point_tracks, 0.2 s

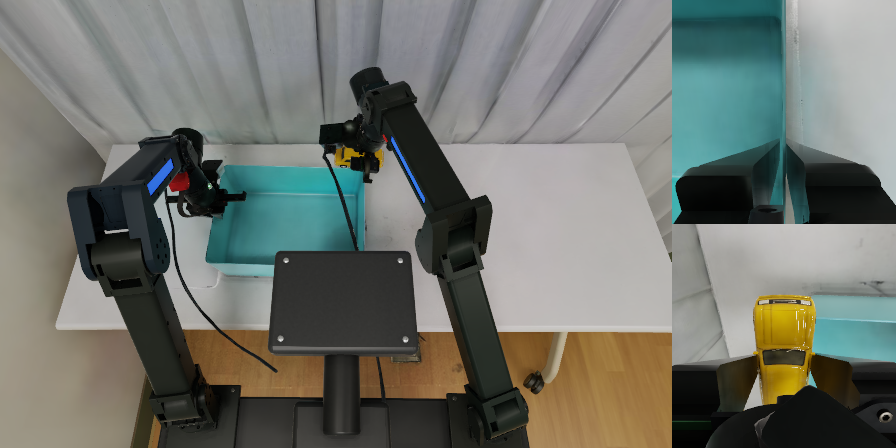R 52 -149 867, -18 22 96, -7 97 -23, 43. L -268 -17 896, 11 45 89, -99 2 12, 3. Camera 875, -1 -44 -90
0: (374.6, 132.6, 0.752)
1: (360.4, 143.4, 0.874)
2: (358.8, 170.1, 0.859)
10: (196.3, 189.0, 0.790)
11: (214.0, 216.9, 0.898)
12: (223.5, 216.7, 0.895)

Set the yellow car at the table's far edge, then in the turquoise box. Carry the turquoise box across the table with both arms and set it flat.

0: (371.1, 140.8, 0.735)
1: (353.7, 165.7, 0.849)
2: (353.0, 173.9, 0.841)
10: (209.8, 183.3, 0.795)
11: (226.9, 211.6, 0.903)
12: (235.3, 211.1, 0.900)
